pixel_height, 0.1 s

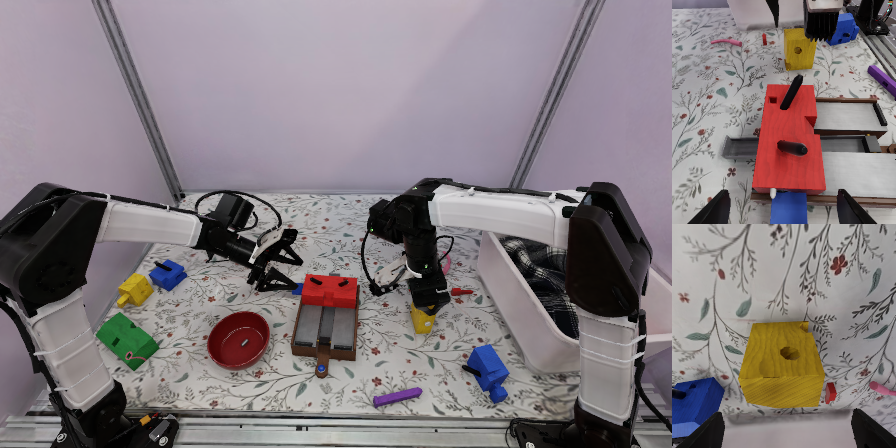R 186 546 420, 24 97 3, -4 -2 100, 85. L -96 538 472, 87 49 -9, -9 -2 -100, 70. Camera 649, 0 64 77, 100 1 0

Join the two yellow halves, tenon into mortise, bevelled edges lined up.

R428294104499500499501 L295273110500500500499
